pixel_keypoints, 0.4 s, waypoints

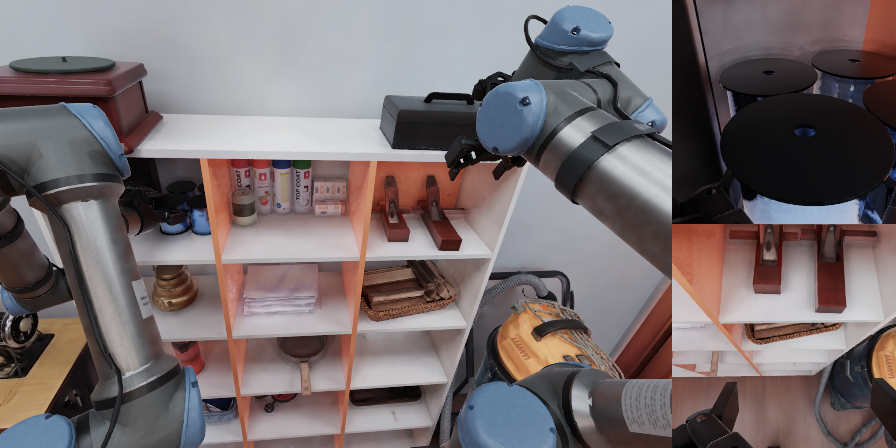R 274 -94 708, -9 48 87, 99 -3 12, 88. L -482 -41 1047, 21 -21 96, 97 17 -18, 79. Camera 593, 6 -85 -52

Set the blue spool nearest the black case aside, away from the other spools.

L296488432337479443318474437
